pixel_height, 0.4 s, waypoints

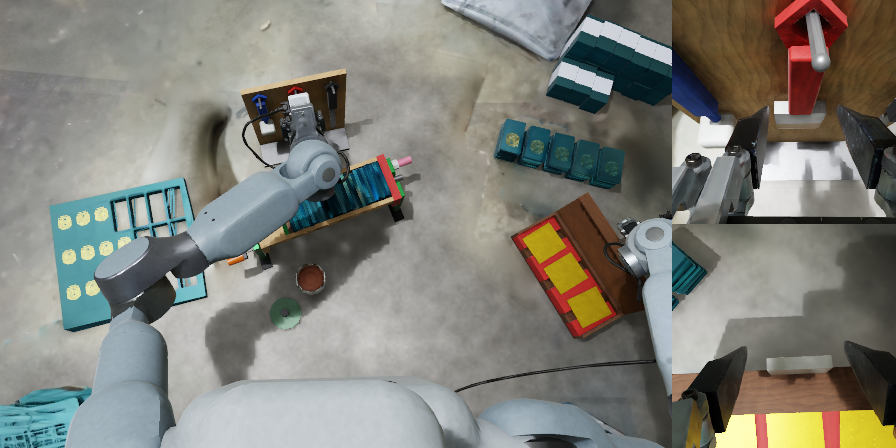R 653 1137 226, 37 91 20, 48 0 -88, 66. L -83 1104 519, -15 71 69, 98 0 22, 45. Camera 1329, 0 97 23, 100 0 0

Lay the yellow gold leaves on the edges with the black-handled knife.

R637243229500500500501 L298109209500500500499
